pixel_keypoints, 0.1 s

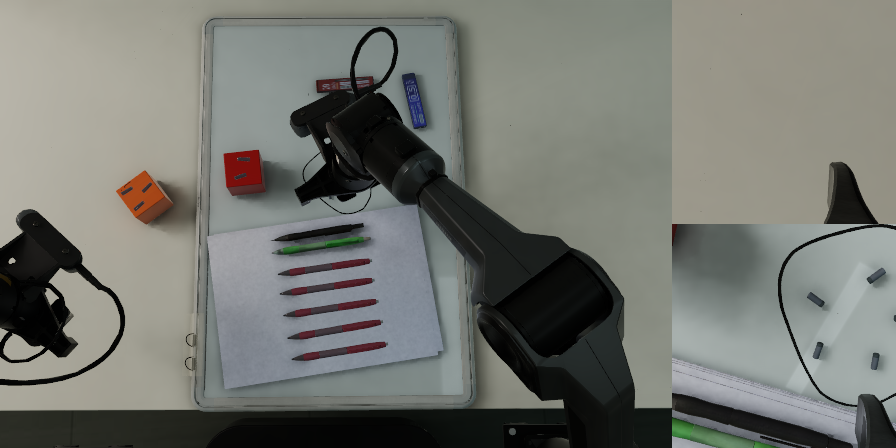R 22 -55 819, -1 20 98, 89 -45 10, 16. L -352 101 732, 0 20 98, 75 64 -13, 40. Camera 865, 1 -20 -98

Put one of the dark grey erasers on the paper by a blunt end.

R520394502506441503527427502 L162611500232645500200600500
